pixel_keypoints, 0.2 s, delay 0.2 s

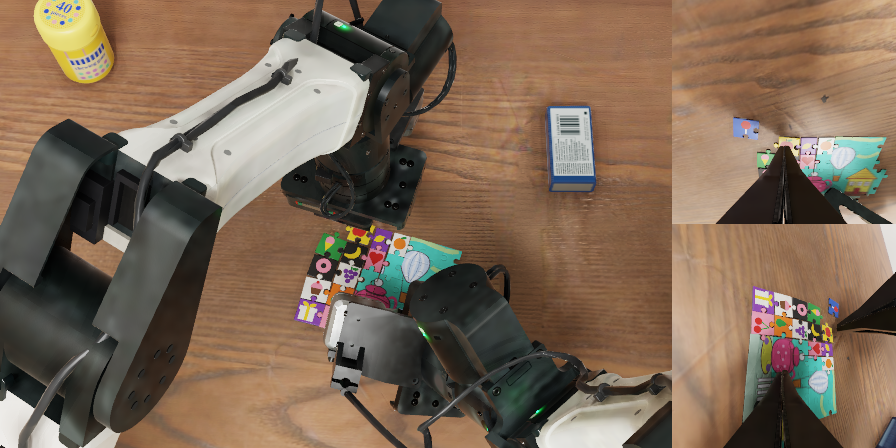R 49 77 874, -42 -25 87, 23 -96 -16, 0. L 19 -9 899, 6 37 93, 94 28 -17, 0. Camera 850, -5 -40 -92

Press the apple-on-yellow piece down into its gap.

R643742514570691516575658517 L518403518531499516509488515
